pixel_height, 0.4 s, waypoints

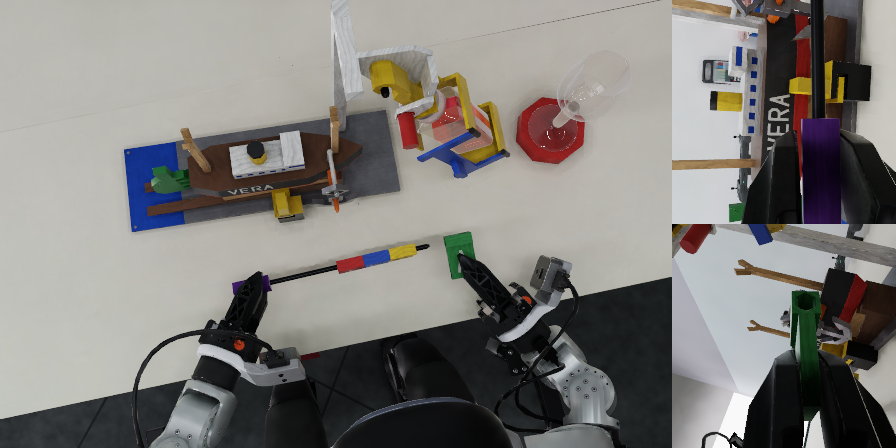R 155 741 100, -67 -20 72, 0 96 27, 7. L -93 742 72, 35 28 89, 12 93 -34, 15. Camera 844, 0 98 19, 100 0 0

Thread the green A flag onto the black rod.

R459263105501498502493 L259285102500500500485
